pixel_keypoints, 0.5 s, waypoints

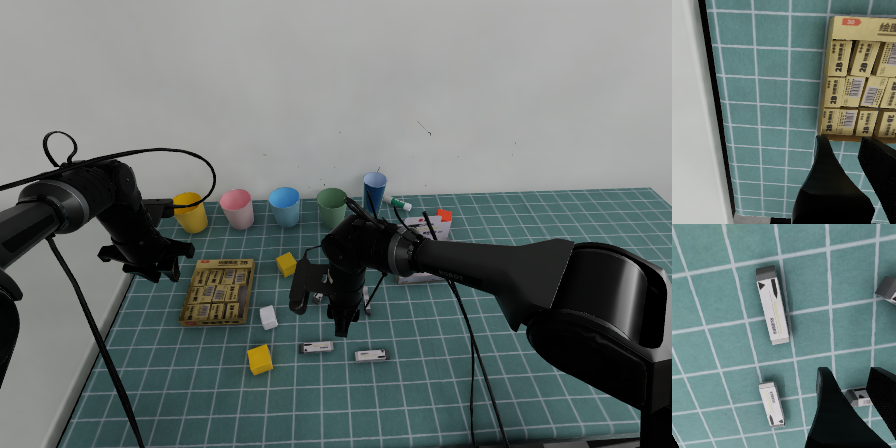R 13 167 580, -3 65 76, 11 -75 65, 31. L -315 93 558, -2 66 75, 100 -4 6, 28. Camera 603, 1 -66 -75

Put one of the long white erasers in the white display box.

R473624435477689443477652441 L299513500343574500319576500
